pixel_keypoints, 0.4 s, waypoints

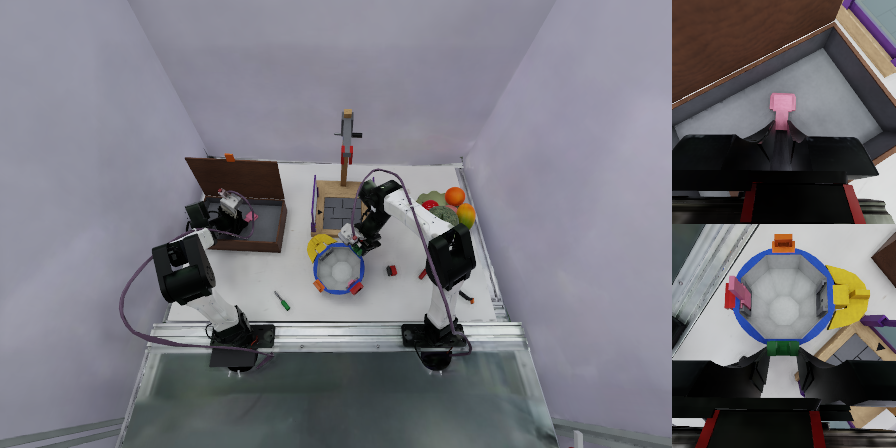R 76 81 926, -49 73 47, -64 -67 37, 44. L -351 -10 1049, 45 -38 81, 84 47 -25, 20. Camera 973, 2 -50 -87

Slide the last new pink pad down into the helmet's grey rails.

R543497500525539509520533491 L381511422410497435406493430
